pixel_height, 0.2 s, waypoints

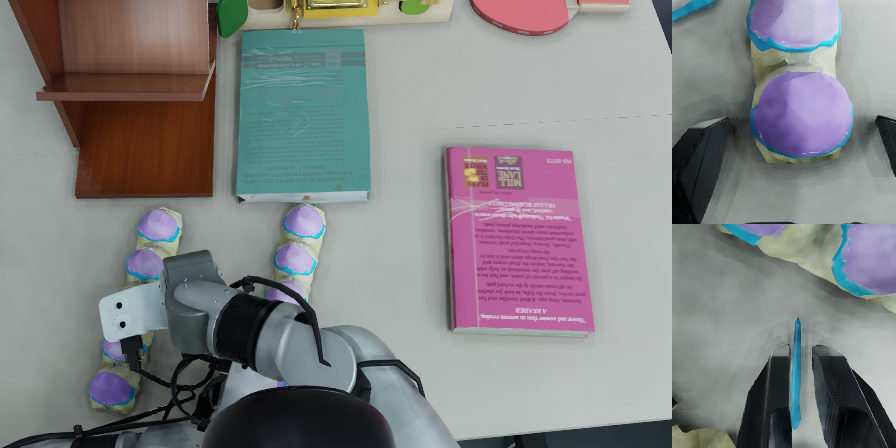R -129 840 268, -16 98 11, -27 -15 95, 12. L -39 843 190, 17 77 61, 96 0 -27, 81. Camera 854, 4 91 42, 100 -5 0

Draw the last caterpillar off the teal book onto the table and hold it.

R186319025499500501508 L265382020500499500501
